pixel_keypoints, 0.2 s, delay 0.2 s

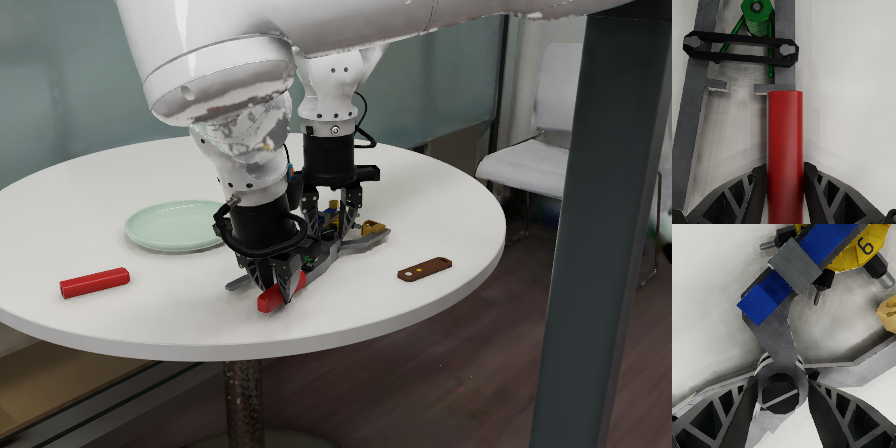R -12 17 1059, 0 92 39, 97 -10 23, 36. L -76 88 931, 12 81 57, 87 19 -45, 20. Camera 465, 0 -92 -39

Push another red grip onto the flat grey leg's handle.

R492401500485518504498516496 L425488500459609496424594504
